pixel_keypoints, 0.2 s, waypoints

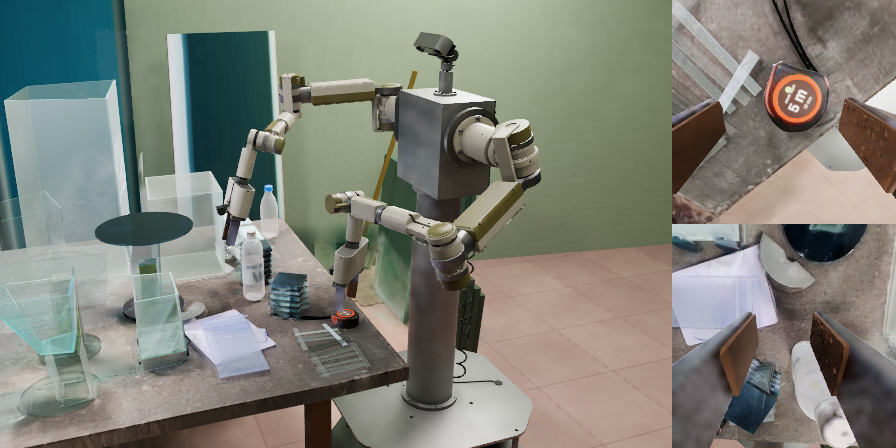R -310 42 1896, -25 95 20, -36 -28 89, 39. L 26 212 1835, -11 92 38, 39 -31 86, 84. Camera 913, 0 -94 -34

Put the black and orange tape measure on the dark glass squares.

R407437520402499519397490523 L513561509515606509501628509
